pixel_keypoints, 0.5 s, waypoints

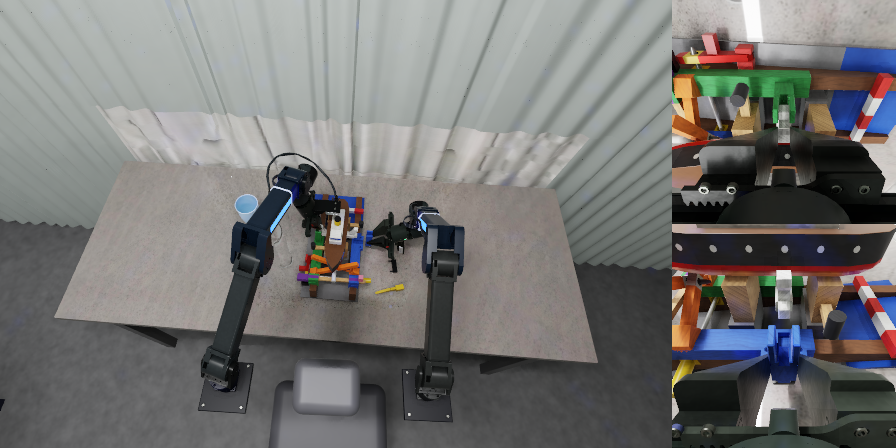R 114 51 1220, -86 22 46, 9 -82 56, 24. L -55 6 1177, 34 55 77, 7 -83 56, 12. Camera 1173, 0 -47 -88

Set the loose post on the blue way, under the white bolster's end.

R567511500533526505534519495 L467472502484500497483507503
